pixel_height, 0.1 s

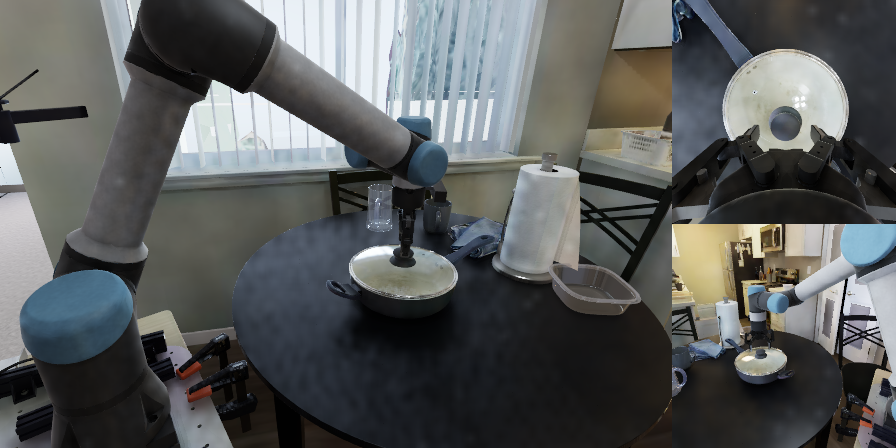R 165 397 797, -1 100 0, -12 0 -99, 80. Camera 533, 0 39 92, 100 0 0

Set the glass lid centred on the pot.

R405227184500500500505
